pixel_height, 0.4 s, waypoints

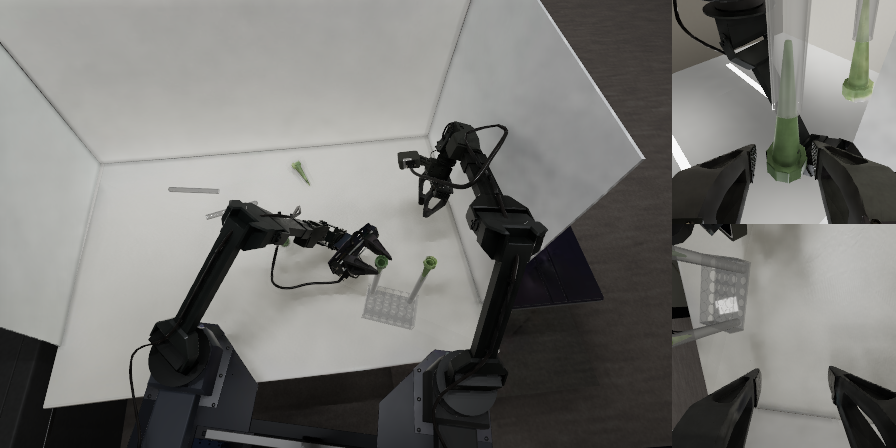R 246 811 503, -24 88 -41, 4 43 90, 51. L 116 776 330, 68 -41 -61, 66 -1 75, 41. Camera 990, 2 87 49, 100 -2 0

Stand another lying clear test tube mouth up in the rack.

R425207179500500500501 L358237256501499509501
